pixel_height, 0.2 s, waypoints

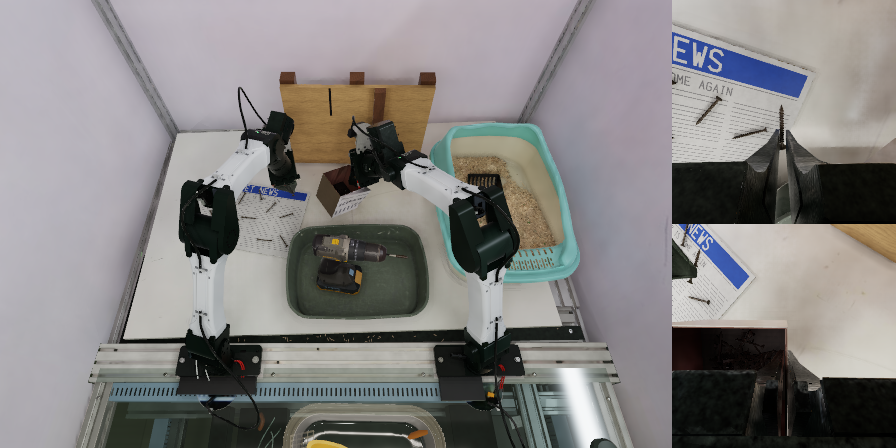R 18 827 635, -56 65 52, 80 26 54, 3. L -155 870 642, 9 93 35, 98 -15 15, 5. Camera 949, -3 86 51, 100 3 0

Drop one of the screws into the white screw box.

R352179122500500500497 L295178124514529489495
